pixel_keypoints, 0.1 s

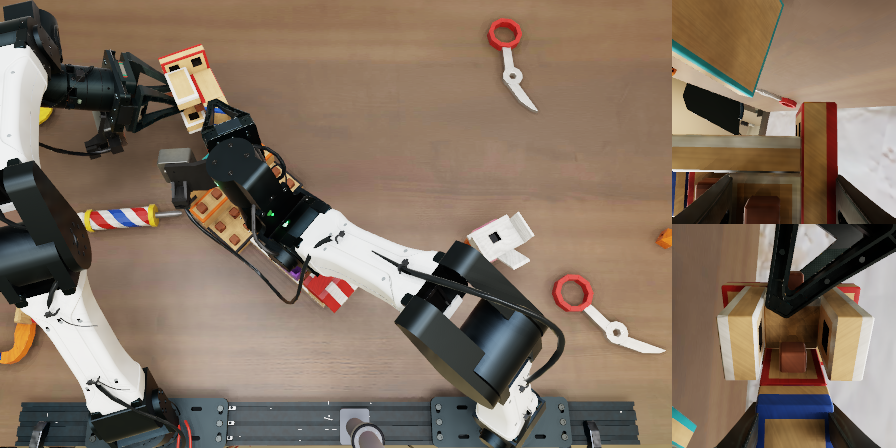R -163 -150 787, -42 -74 52, -7 -54 -84, 31. L -235 -184 818, 82 -4 58, -41 -75 52, 47. Camera 896, 1 -29 -96

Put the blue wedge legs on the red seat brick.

R412429496386351488380323504 L248298497333295493342328502
